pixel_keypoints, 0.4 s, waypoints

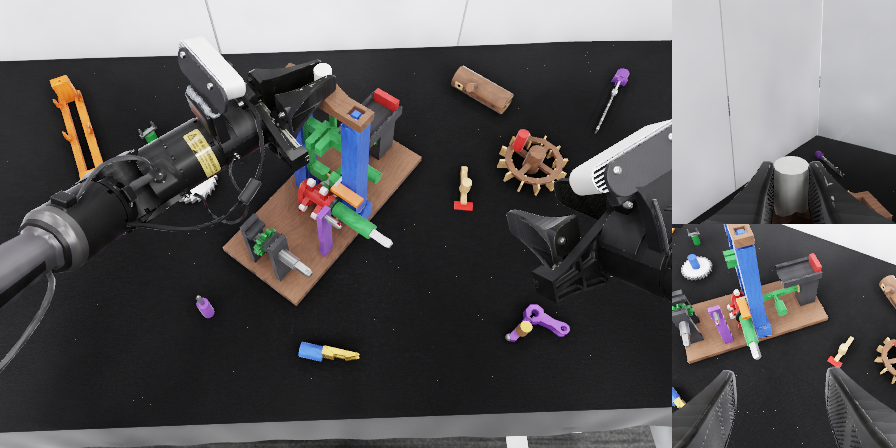R 174 -13 465, -43 -29 86, 84 -48 25, 48. L -20 -148 576, 80 -54 26, 60 70 -38, 18. Camera 704, -2 -47 -88

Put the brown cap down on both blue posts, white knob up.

R846552500676508499741447501 L384384519491316525473287522
